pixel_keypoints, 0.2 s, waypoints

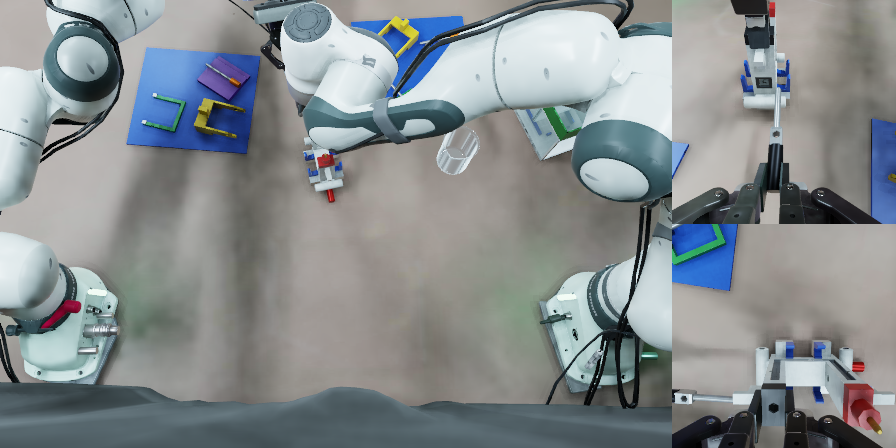R -36 -192 1122, 0 26 96, 22 94 -26, 21. L -84 -312 1211, 14 88 45, -98 19 -6, 14. Camera 1146, 1 -29 -96

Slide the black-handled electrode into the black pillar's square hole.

R480317504481355500483368505 L459201496465288499474286498
